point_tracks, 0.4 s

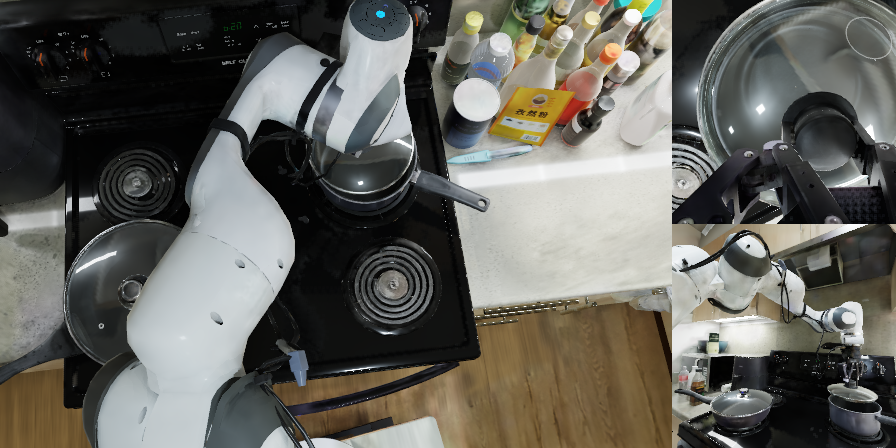R 45 -150 960, -2 24 97, 43 -87 23, 43. Camera 1044, 0 -26 -96
0: (367.3, 105.0, 0.843)
1: (354.7, 152.0, 0.952)
2: (370.1, 121.1, 0.967)

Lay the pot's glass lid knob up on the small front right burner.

0: (371.1, 101.0, 0.832)
1: (363.9, 140.7, 0.945)
2: (369.8, 129.6, 0.951)
